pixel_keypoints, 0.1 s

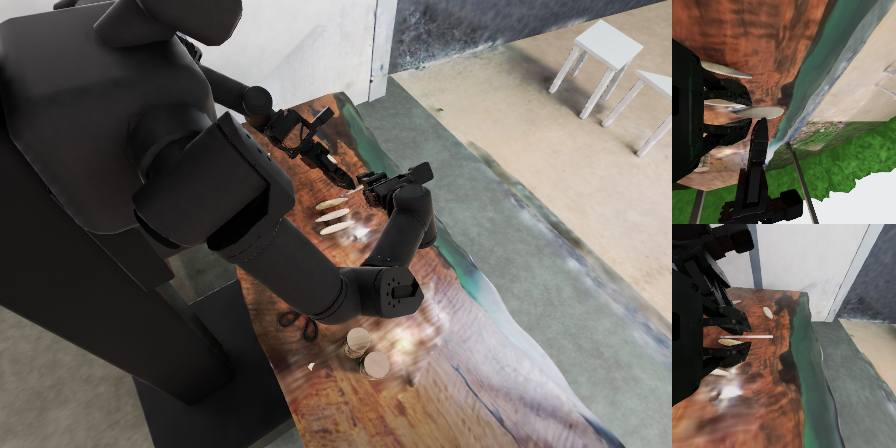R 77 -106 1101, -21 -14 97, 39 90 22, 21. L 42 -105 1109, 72 62 32, 34 8 -94, 25. Camera 960, 0 -56 -83

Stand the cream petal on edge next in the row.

R539448507524437507527453505 L484406500516446504512447496
